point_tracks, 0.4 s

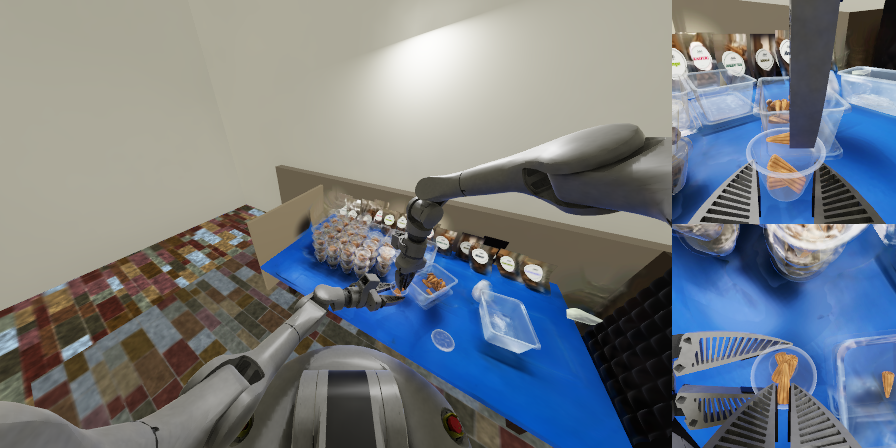R 257 245 732, 0 85 53, 94 -19 29, 11. L 247 280 766, 88 10 47, 36 50 -79, 53. Base. Camera 693, 0 -84 -54
0: (408.4, 264.4, 0.667)
1: (398.8, 288.0, 0.727)
2: (405.4, 285.7, 0.736)
10: (373.6, 294.9, 0.710)
11: (402.4, 300.0, 0.737)
12: (391.3, 285.8, 0.794)
base: (0.000, 0.000, 0.000)

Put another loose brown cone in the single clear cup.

0: (408.0, 263.6, 0.668)
1: (398.5, 287.0, 0.729)
2: (404.7, 284.9, 0.737)
10: (373.5, 294.8, 0.710)
11: (402.2, 299.9, 0.737)
12: (391.4, 285.9, 0.794)
